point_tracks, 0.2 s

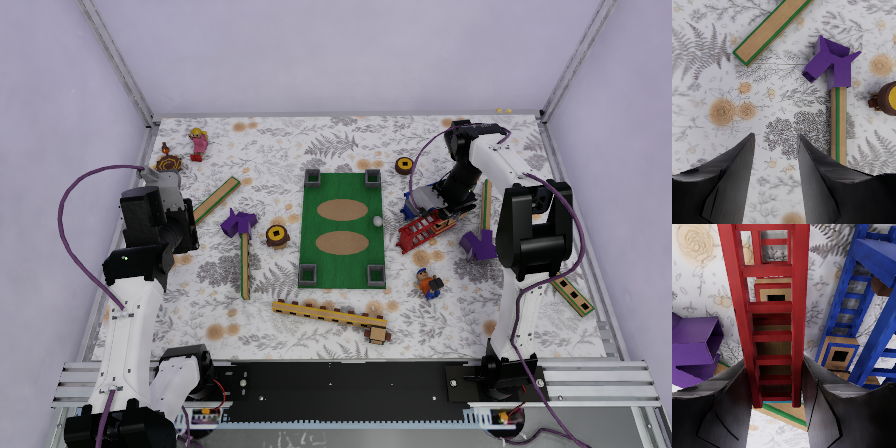R 273 -28 1035, -19 59 78, -49 -75 45, 31. L -314 16 892, -7 -33 94, 99 -9 5, 33. Camera 944, -1 -51 -86
0: (471.6, 178.5, 0.941)
1: (456.2, 220.2, 1.024)
2: (443.2, 204.5, 1.046)
10: (167.3, 254.9, 0.779)
11: (197.5, 230.7, 0.893)
12: (171.4, 233.0, 0.890)

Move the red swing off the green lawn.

0: (473.4, 181.2, 0.947)
1: (452.8, 218.1, 1.034)
2: (447.7, 212.0, 1.043)
10: (167.3, 254.8, 0.779)
11: (197.4, 230.7, 0.893)
12: (171.6, 233.0, 0.890)
